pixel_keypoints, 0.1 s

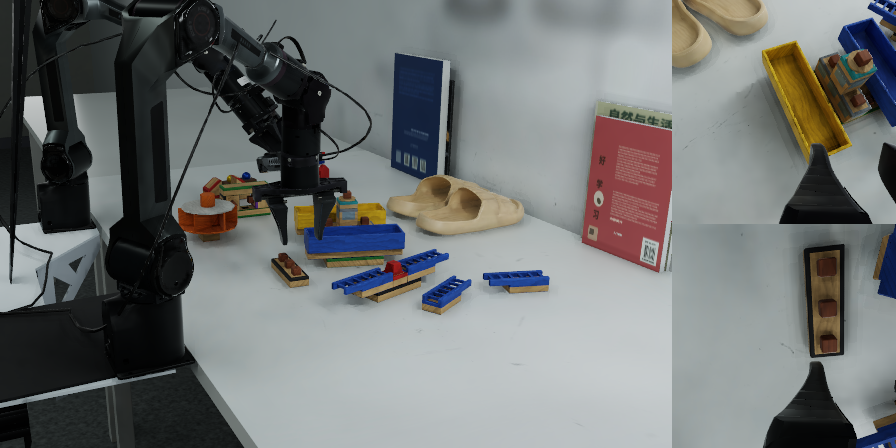R -53 14 1167, 1 94 35, 96 -11 27, 48. L -84 -126 1358, 63 77 5, -23 24 -94, 38. Camera 451, 1 -95 -30

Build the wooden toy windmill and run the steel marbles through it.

R461407506439526499484517505 L410316500449398502457391498
